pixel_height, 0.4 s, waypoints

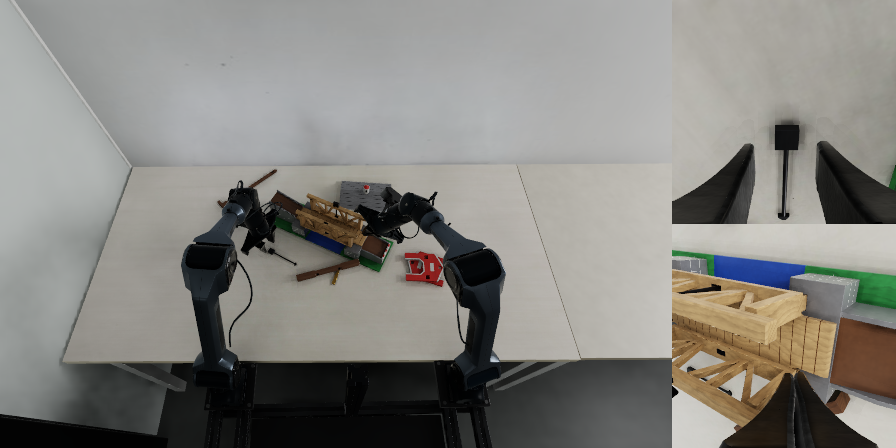R 82 959 574, -47 86 21, 78 52 -35, 0. L -224 1023 566, 10 99 -7, 48 1 88, 35. Camera 1070, -1 85 53, 100 1 0

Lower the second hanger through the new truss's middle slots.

L269249014501502501499
